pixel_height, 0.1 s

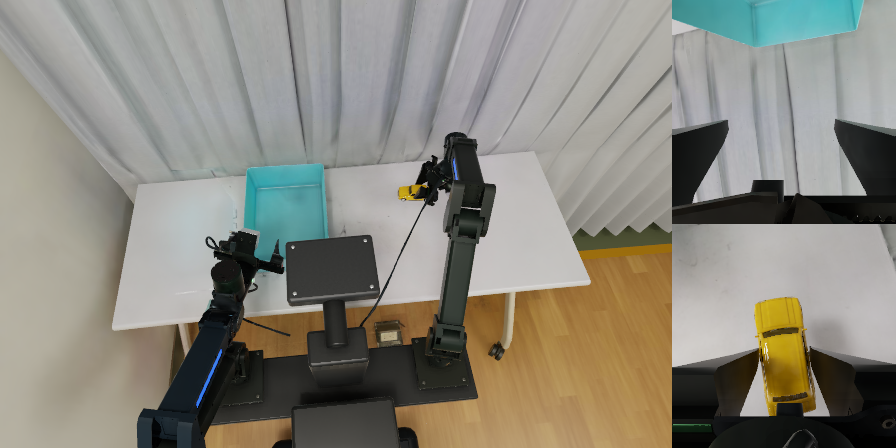R 233 1008 677, -45 89 8, 21 1 98, 45. L -205 874 445, 21 28 94, -97 -10 24, 84. Camera 1115, -1 87 49, 100 1 0

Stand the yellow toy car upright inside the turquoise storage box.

R407192128500490504455 L269235239494513504500
